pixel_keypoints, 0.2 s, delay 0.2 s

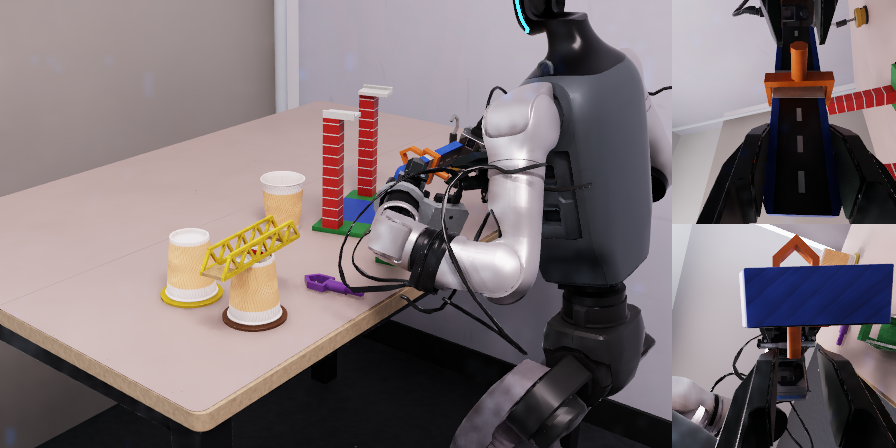R 175 -75 1397, -84 10 -53, -25 79 55, 25. L 111 -72 1359, 24 -50 83, -28 78 55, 36. Camera 564, 1 -93 -37

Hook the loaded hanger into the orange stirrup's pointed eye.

R701405516645398519635436523 L562448499572414498577374505
